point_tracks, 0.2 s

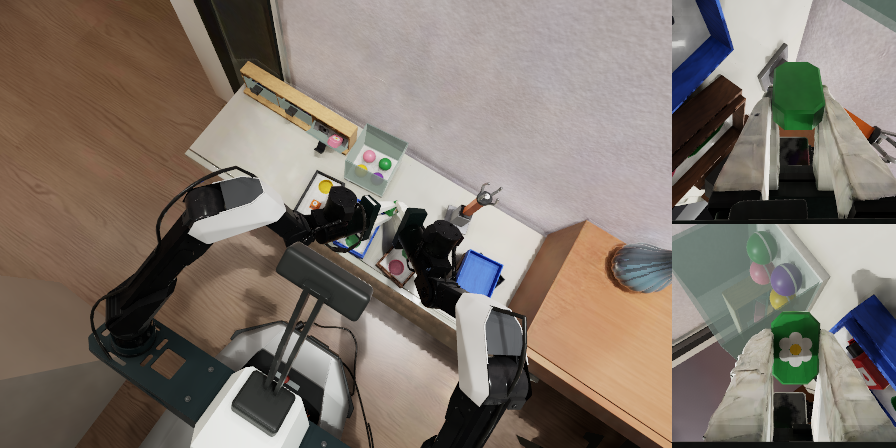R 150 -32 843, -23 -67 70, -20 74 64, 30. L 125 -31 834, 81 -24 53, 21 -74 -64, 33. Camera 888, 0 -25 -97
0: (416.7, 246.2, 0.758)
1: (400.8, 202.9, 0.827)
2: (394.3, 218.4, 0.858)
10: (348.6, 222.9, 0.770)
11: (391.3, 202.6, 0.817)
12: (384.6, 219.4, 0.851)

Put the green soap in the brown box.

0: (416.6, 246.2, 0.758)
1: (399.9, 204.5, 0.829)
2: (394.8, 217.0, 0.855)
10: (348.6, 222.9, 0.770)
11: (392.2, 200.5, 0.813)
12: (383.9, 221.3, 0.855)
